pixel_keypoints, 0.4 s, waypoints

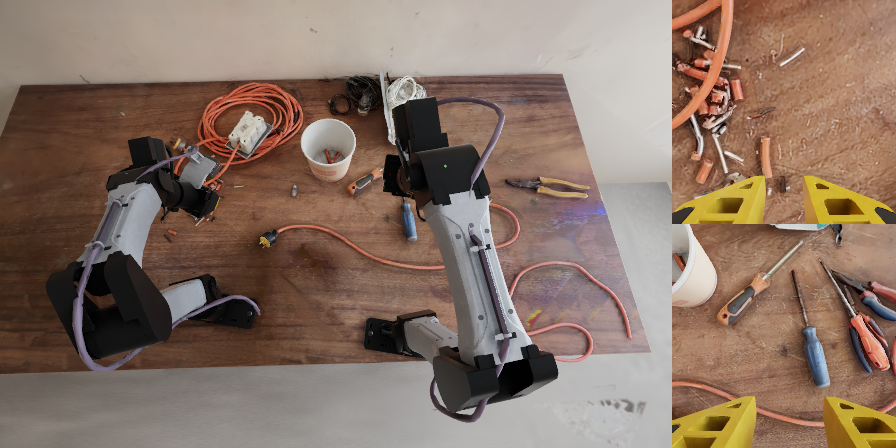R 136 -86 643, 8 -11 99, 99 14 -6, 33. L -310 -63 815, 19 -1 98, 90 41 -17, 18. Camera 826, 0 -35 -94

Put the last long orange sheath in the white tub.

R581430500556430500586435500 L331469505373474502358463504
